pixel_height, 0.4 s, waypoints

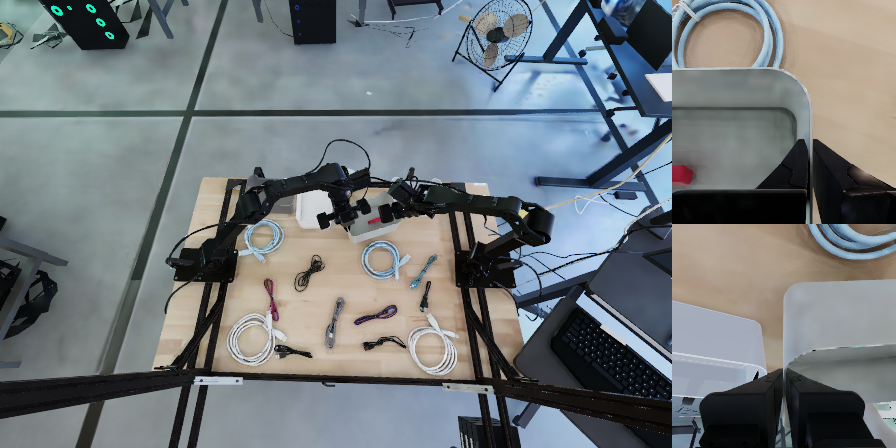R 210 909 486, -23 88 41, -94 -9 -33, 1. L 35 905 410, 22 89 -40, -94 9 -32, 2. Camera 1027, -1 90 43, 100 1 0

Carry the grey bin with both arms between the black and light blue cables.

R397207147500499500499 L348226151500499500498
